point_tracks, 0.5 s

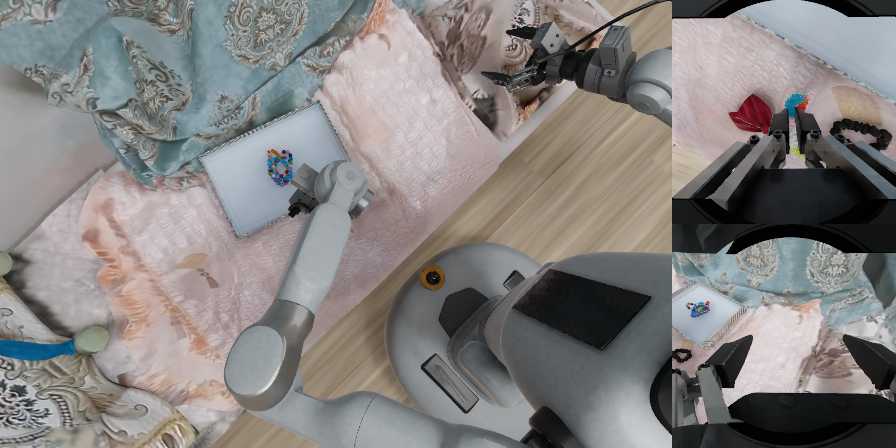R 314 -341 911, -70 -38 60, 53 -84 9, 98. L -50 6 1109, -20 24 95, 55 -78 32, 10. Camera 1143, 0 -12 -99
0: (553.7, 62.8, 0.839)
1: (479.0, 76.8, 0.905)
2: (508.8, 28.6, 0.916)
10: (324.3, 213.4, 0.995)
11: (318.9, 221.8, 1.114)
12: (312.1, 231.3, 1.105)

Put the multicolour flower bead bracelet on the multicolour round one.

10: (324.1, 213.7, 0.971)
11: (317.8, 223.4, 1.088)
12: (312.4, 230.8, 1.081)
